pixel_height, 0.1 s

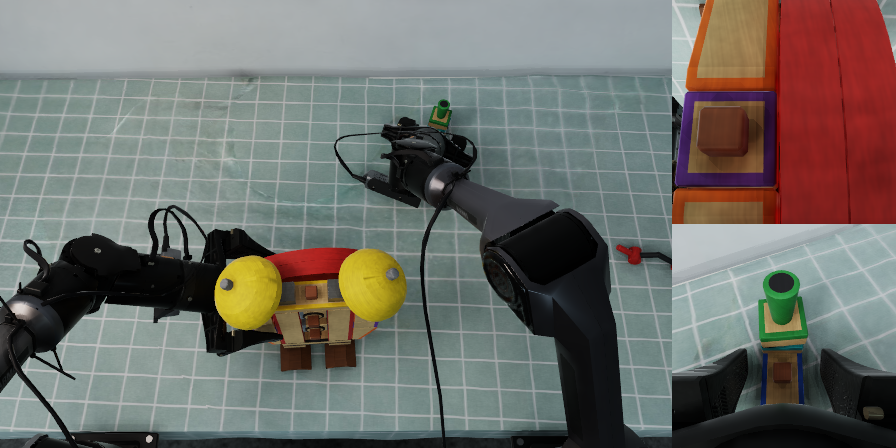R 158 833 518, 29 71 64, 91 0 -41, 58. L -87 710 211, 77 64 7, -7 -3 100, 95. Camera 852, 0 92 40, 100 0 0

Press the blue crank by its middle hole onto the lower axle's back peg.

R433137018501500500501 L271303132497502501501
